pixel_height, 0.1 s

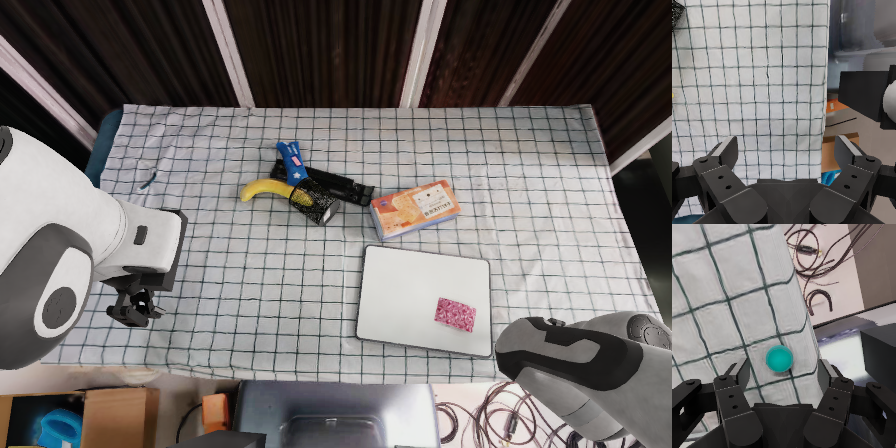R 399 827 57, 0 100 0, -32 0 -95, 62. L -262 544 147, 1 100 0, -5 0 -100, 85. Camera 857, -1 92 40, 100 1 0

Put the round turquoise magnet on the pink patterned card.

R533357022500500499500 L165281313
